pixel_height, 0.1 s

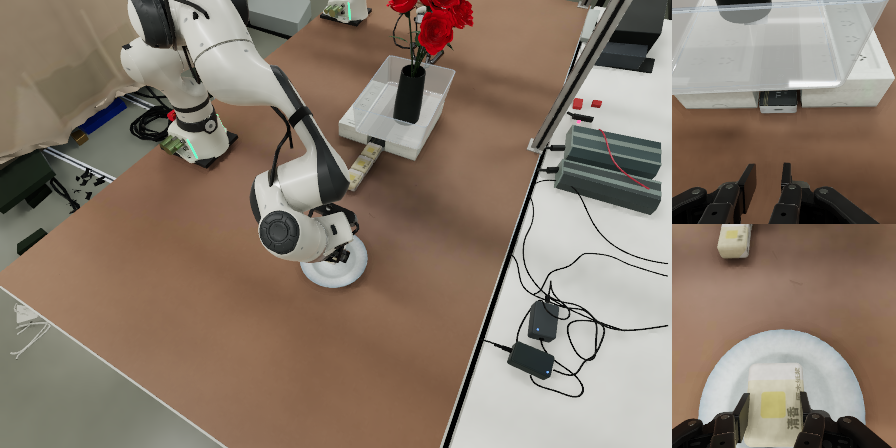R -31 789 486, 23 86 46, 88 2 -47, 46. L 304 799 1298, -31 76 -57, -88 -1 47, 27. Camera 872, -2 81 58, 100 2 0

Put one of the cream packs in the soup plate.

R332254061499500500501 L419070073500500500501
